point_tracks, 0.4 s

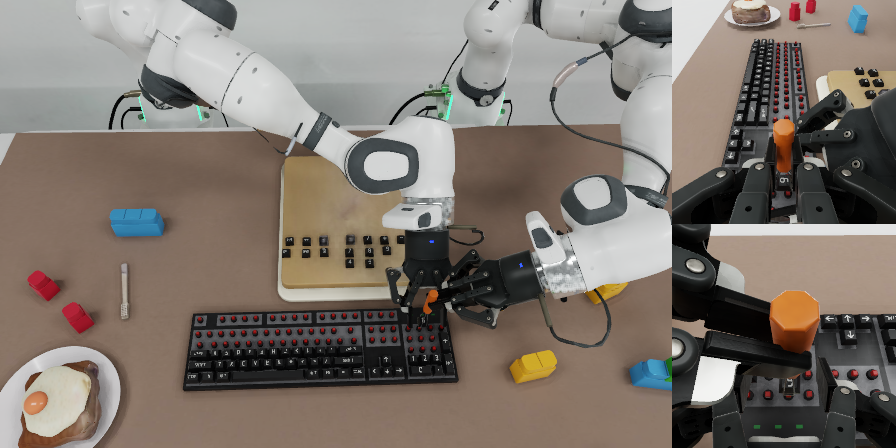R 157 169 880, 2 99 12, -100 2 -3, 56. L 162 124 825, -87 31 38, -4 -81 58, 14. Camera 876, 2 -59 -81
0: (426.8, 253.0, 0.866)
1: (448.4, 320.8, 0.881)
2: (404.9, 322.0, 0.879)
10: (510.2, 280.5, 0.780)
11: (434.6, 291.2, 0.835)
12: (437.8, 309.9, 0.815)

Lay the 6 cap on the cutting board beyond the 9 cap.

0: (425.6, 252.6, 0.867)
1: (447.2, 320.5, 0.882)
2: (403.3, 321.6, 0.879)
10: (510.2, 281.8, 0.778)
11: (435.1, 296.2, 0.829)
12: (437.0, 307.3, 0.818)
